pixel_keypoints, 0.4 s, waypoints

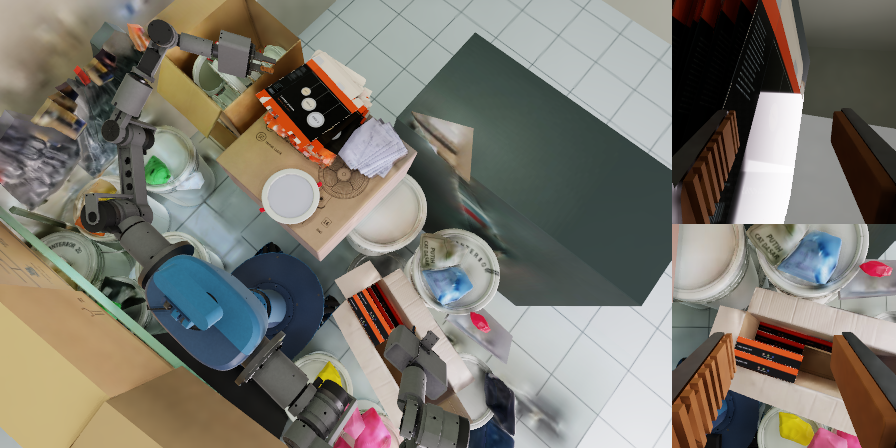R 201 271 871, 28 -17 94, 75 66 -10, 37. L -199 -480 1100, 94 15 29, 32 -23 -92, 38. Camera 1113, 1 -22 -98

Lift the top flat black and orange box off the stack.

R579707500575656500590678501 L395266532435275533433289524
